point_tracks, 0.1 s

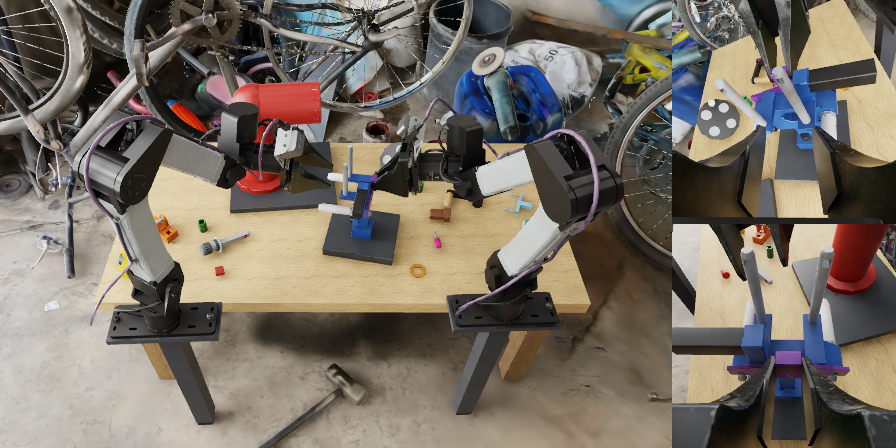R 87 -92 1154, -97 -3 25, 19 -73 65, 22. L -20 -102 1130, 99 12 7, -9 93 -36, 41. Camera 1402, 0 -66 -75
0: (436.1, 180.4, 1.124)
1: (376.2, 186.6, 1.141)
2: (379.1, 172.9, 1.168)
10: (267.2, 166.1, 1.122)
11: (324.6, 187.3, 1.120)
12: (327.4, 160.6, 1.141)

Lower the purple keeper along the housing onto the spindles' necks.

0: (434.5, 183.1, 1.131)
1: (375.7, 185.3, 1.155)
2: (377.2, 178.7, 1.168)
10: (267.2, 166.1, 1.122)
11: (324.6, 187.4, 1.119)
12: (327.5, 160.4, 1.141)
